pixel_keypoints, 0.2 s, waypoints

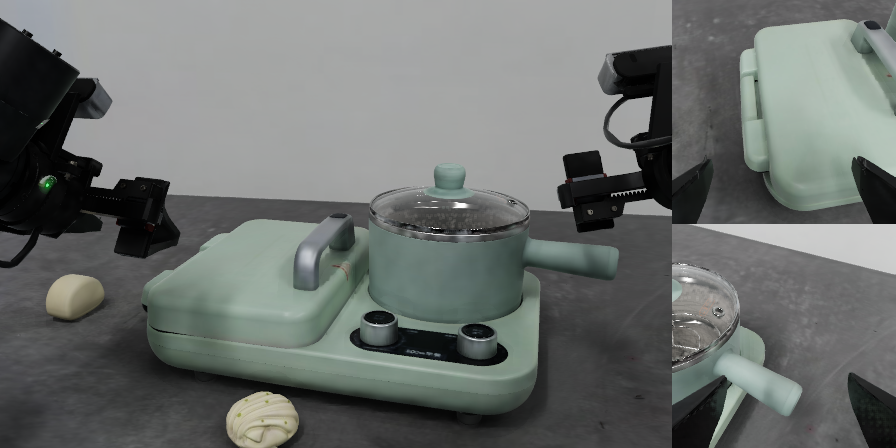R 244 -24 587, -5 14 99, 99 -16 7, 73. L -178 5 594, 35 27 90, 91 13 -40, 81. Camera 337, 0 -95 -30

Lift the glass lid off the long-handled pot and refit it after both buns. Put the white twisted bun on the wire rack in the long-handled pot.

R838365519711450507805427516 L211438476357541476265516474
